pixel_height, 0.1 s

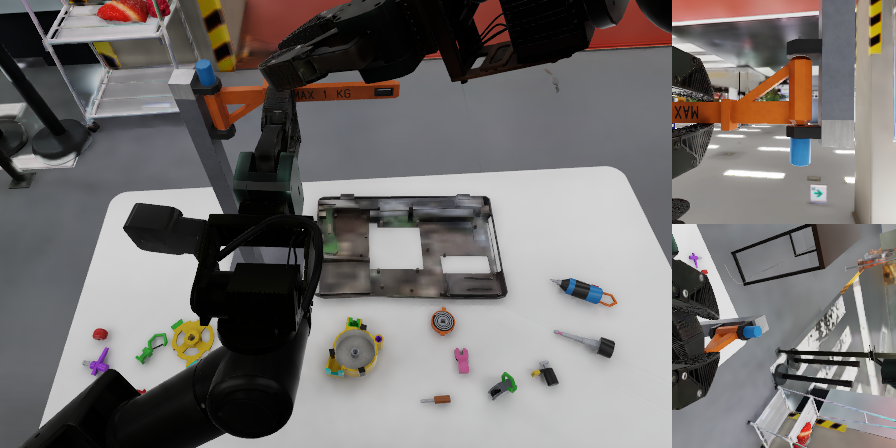R -71 282 391, -75 50 43, 50 1 87, 32. L -73 361 428, 7 -2 100, 0 -100 -2, 20. Camera 845, -4 82 56, 100 5 0

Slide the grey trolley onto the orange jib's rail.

R313067562500500500501 L289095485500495500480
